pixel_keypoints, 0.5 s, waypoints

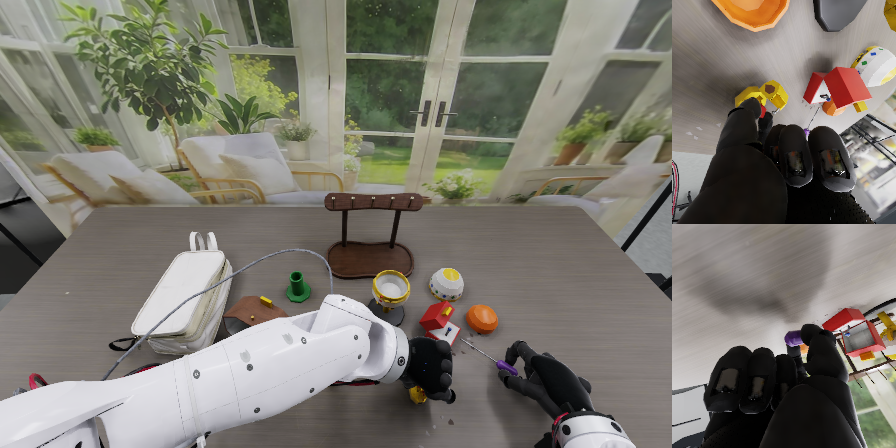R 325 272 560, -55 13 83, -68 50 -53, 14, tips -12 -138 203, -2 -153 194, -10 -118 108, 4 -115 107, 15 -113 96. L 156 294 530, 0 74 68, 100 -4 5, 7, tips -4 148 193, 0 150 177, -8 128 111, 4 125 96, 20 119 86. Camera 616, 0 -73 -68

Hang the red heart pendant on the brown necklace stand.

R744736498669702493665714506t500499500i500500500 L597668471594725454583728454t500500500i500500500
